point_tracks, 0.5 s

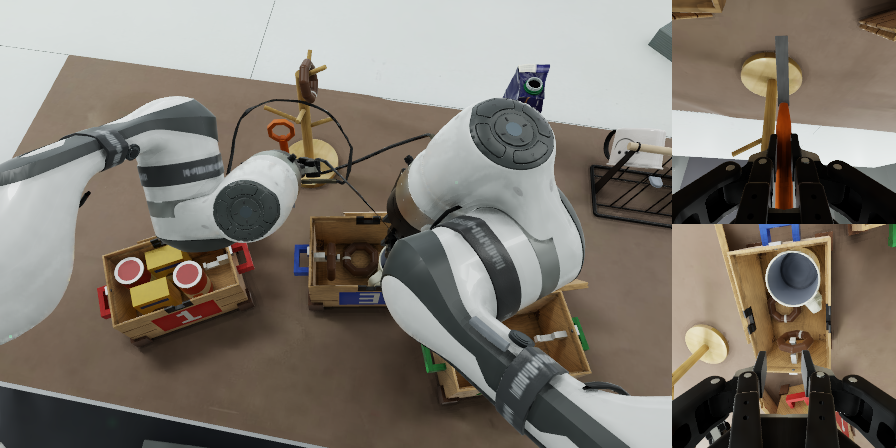R 81 11 697, -16 24 96, -13 96 -26, 34. L -89 -111 834, 3 -28 96, -100 1 3, 15. Camera 880, -1 -45 -89
0: (416.1, 209.4, 0.582)
1: (391.7, 214.0, 0.704)
2: (388.1, 248.5, 0.690)
10: (276.7, 174.1, 0.719)
11: (277.1, 162.3, 0.835)
12: (296.2, 162.0, 0.834)

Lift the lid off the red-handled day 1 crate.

0: (417.2, 210.8, 0.578)
1: (392.6, 215.1, 0.700)
2: (389.0, 250.0, 0.686)
10: (283.7, 169.0, 0.751)
11: (291.7, 155.7, 0.865)
12: (302.3, 156.9, 0.864)
